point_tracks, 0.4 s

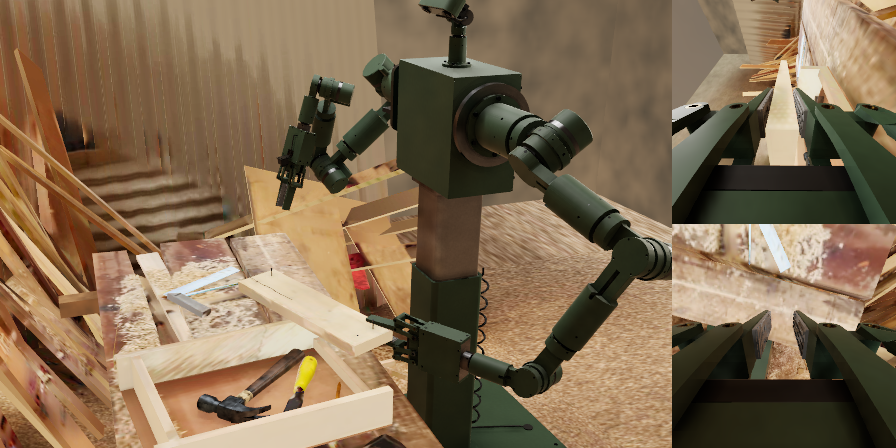R -148 -59 2271, -26 95 17, -52 -29 80, 27. L 80 214 1667, -78 -22 59, 0 94 35, 24. Camera 896, 0 -94 -34
0: (294.6, 162.2, 2.251)
1: (287.7, 205.3, 2.252)
2: (279.9, 200.8, 2.290)
10: (423.4, 344.8, 1.596)
11: (374.5, 336.4, 1.674)
12: (374.8, 317.5, 1.659)

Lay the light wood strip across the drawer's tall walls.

0: (294.5, 162.1, 2.251)
1: (287.8, 205.2, 2.252)
2: (279.7, 200.7, 2.291)
10: (439.6, 370.9, 1.508)
11: (386.2, 356.5, 1.580)
12: (386.5, 347.5, 1.573)
